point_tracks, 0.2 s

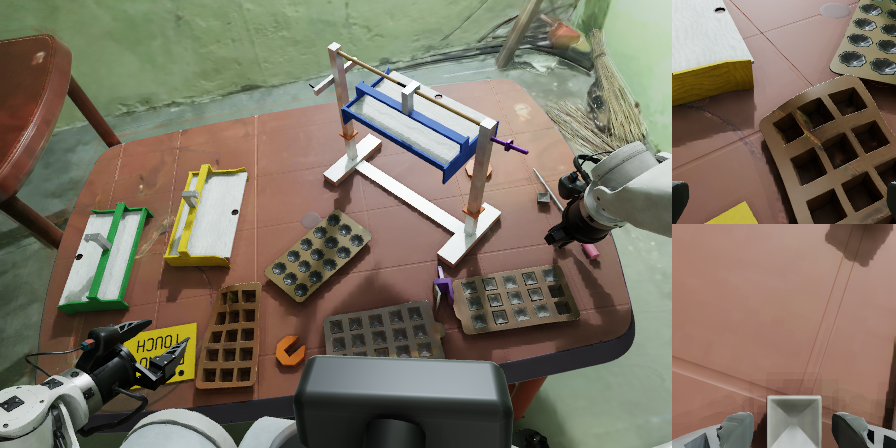R 438 33 903, 3 34 94, 90 -42 13, 35. L -295 191 805, 44 -30 85, 89 29 -36, 82. Camera 851, -14 -55 -82
0: (594.9, 219.1, 0.790)
1: (552.3, 247.2, 0.899)
2: (576.2, 235.2, 0.906)
10: (103.4, 375.8, 0.703)
11: (186.7, 347.0, 0.787)
12: (141.3, 324.5, 0.823)

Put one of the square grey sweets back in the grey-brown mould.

0: (594.0, 219.9, 0.794)
1: (551.7, 247.9, 0.903)
2: (575.5, 236.0, 0.910)
